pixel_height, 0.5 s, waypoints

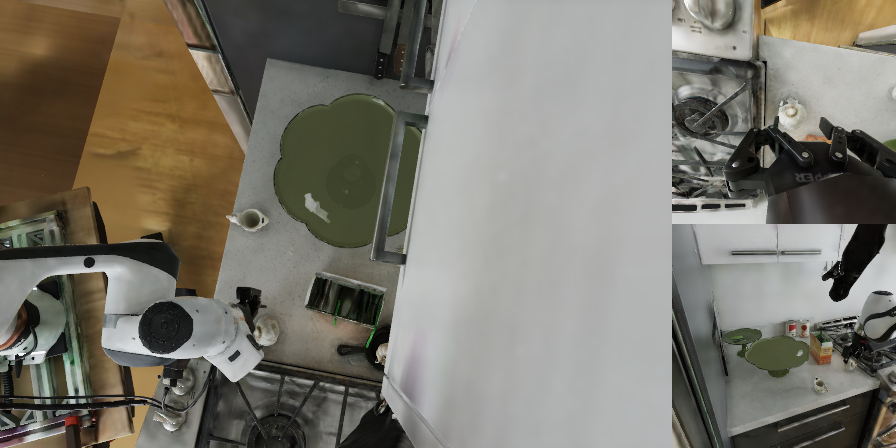R -151 1008 -13, 21 98 -1, 8 -1 100, 74. Camera 1071, 0 98 19, 100 0 0

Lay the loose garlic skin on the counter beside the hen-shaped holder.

R288251153506555515481
